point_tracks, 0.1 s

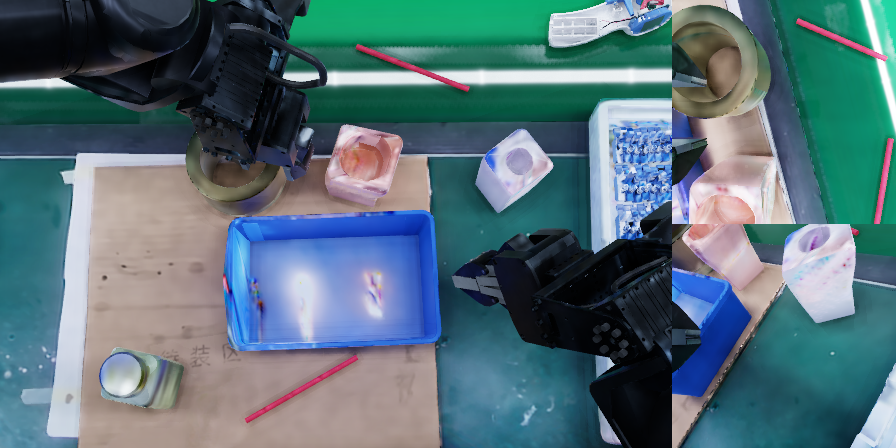R 126 48 752, -47 -3 88, 35 91 21, 0. L -63 -63 784, 5 25 97, 96 24 -11, 39. Camera 844, -4 -24 -97
0: (566.1, 288.8, 0.646)
1: (469.3, 266.5, 0.750)
2: (476.2, 286.0, 0.754)
10: (251.4, 111.2, 0.668)
11: (299.9, 166.0, 0.781)
12: (241.1, 151.6, 0.787)

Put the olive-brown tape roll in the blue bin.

0: (566.1, 288.9, 0.646)
1: (469.3, 266.5, 0.750)
2: (476.2, 286.0, 0.754)
10: (250.9, 112.6, 0.670)
11: (299.5, 167.0, 0.783)
12: (240.0, 152.4, 0.789)
